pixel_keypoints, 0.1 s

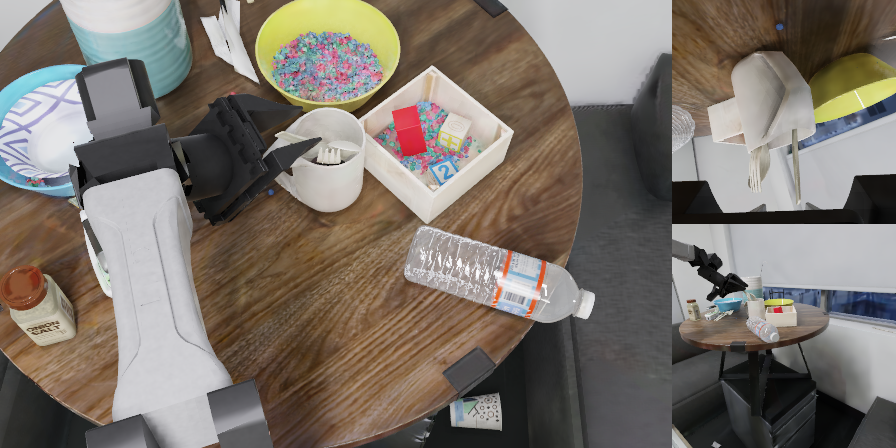R -34 -94 731, 59 -20 78, -51 -84 17, 34. Camera 761, 0 -49 -87

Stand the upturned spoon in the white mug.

R346378410460390421434321420
